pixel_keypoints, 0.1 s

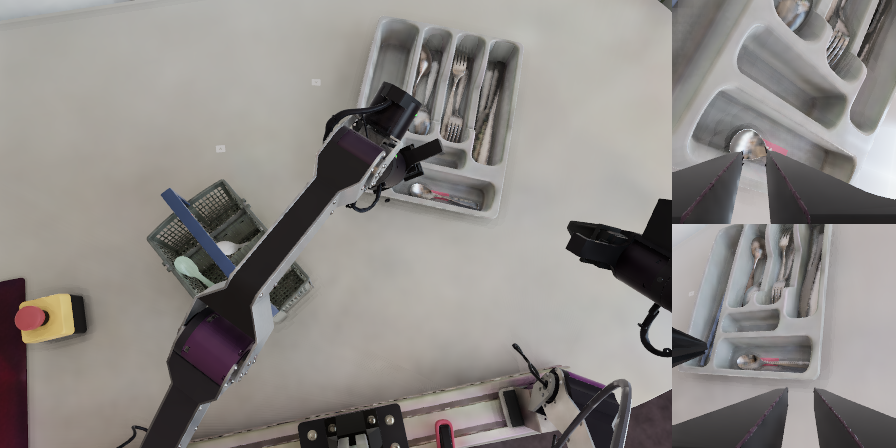R 318 6 563, -23 -39 89, 93 18 32, 15. L 116 -84 714, 44 0 90, 85 -32 -42, 16. Camera 762, 0 -26 -96

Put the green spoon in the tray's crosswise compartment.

R824574500730503499752510501 L524395454564405460542418464
